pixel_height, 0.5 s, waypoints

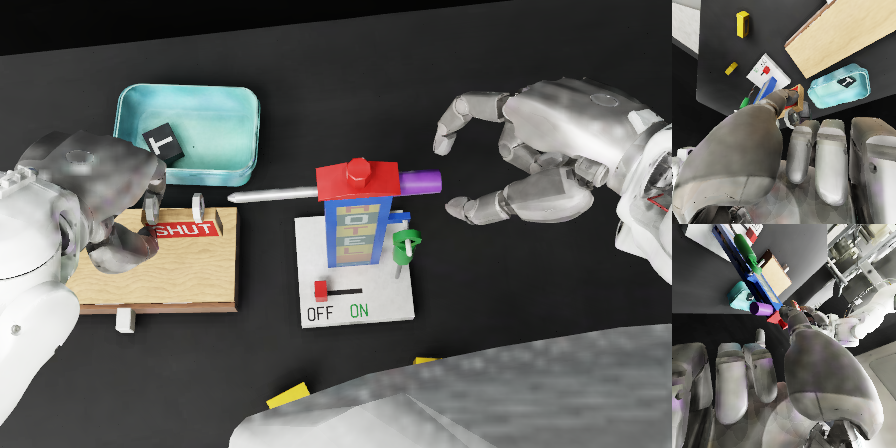R 102 590 233, -61 78 -9, 14 0 -99, 41, tips -49 -71 199, -47 -122 200, -24 -79 96, -4 -83 91, 16 -88 80. L -165 640 210, 7 100 0, -9 0 100, 9, tips -39 85 192, -41 102 192, -25 76 99, -5 79 94, 14 82 84. Camera 871, 0 95 31, 100 0 0

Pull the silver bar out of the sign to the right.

R444166277500507499503t500500500i500500500l500500500 L152222231500500500498
